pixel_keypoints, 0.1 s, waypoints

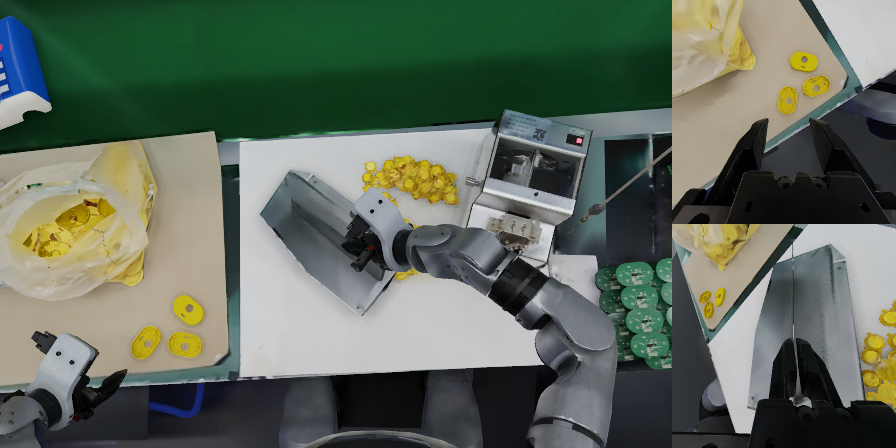R 18 31 809, -68 -2 74, 58 -63 51, 3. L -316 194 756, 29 -22 93, 87 47 -16, 45. Camera 851, -6 -20 -98

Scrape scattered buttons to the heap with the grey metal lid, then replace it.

R585520507521525510527512507 L206777499294728499255689500
